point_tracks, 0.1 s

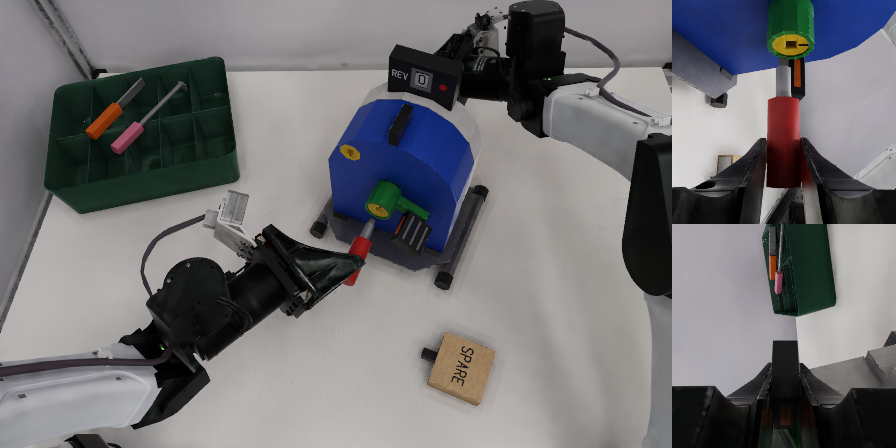R 88 -195 722, -85 -22 48, 29 57 77, 16. L 12 47 605, 73 -53 43, 25 -37 -89, 22. Camera 703, -5 -50 -86
0: (479.1, 96.7, 0.665)
1: (394.6, 79.0, 0.709)
2: (399.4, 98.4, 0.736)
10: (267.7, 323.7, 0.554)
11: (351.1, 257.3, 0.587)
12: (341.7, 267.6, 0.624)

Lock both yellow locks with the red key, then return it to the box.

0: (479.2, 96.7, 0.665)
1: (395.5, 82.5, 0.713)
2: (398.6, 95.1, 0.731)
10: (263.0, 327.6, 0.552)
11: (345.9, 263.5, 0.590)
12: (342.6, 268.9, 0.607)
